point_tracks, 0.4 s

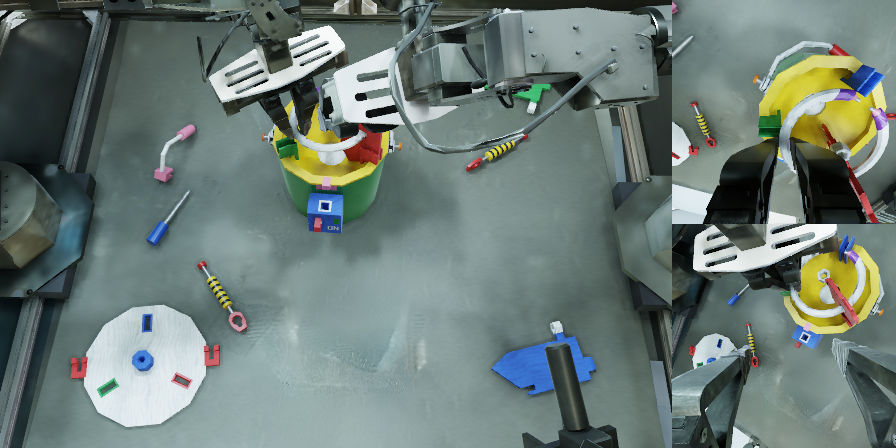R 19 -110 641, -47 2 88, 85 -24 46, 63. L -50 -117 785, 10 50 86, 89 -44 15, 9. Camera 836, -1 -44 -90
0: (426.3, 89.0, 0.535)
1: (319.3, 120.9, 0.622)
2: (388.7, 107.7, 0.660)
10: (277.6, 58.4, 0.682)
11: (306.0, 123.9, 0.788)
12: (284.6, 133.8, 0.783)

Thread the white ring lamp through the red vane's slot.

0: (426.0, 88.9, 0.536)
1: (319.0, 121.1, 0.622)
2: (388.8, 107.8, 0.661)
10: (277.2, 57.8, 0.682)
11: (311.0, 120.8, 0.789)
12: (279.0, 135.7, 0.782)
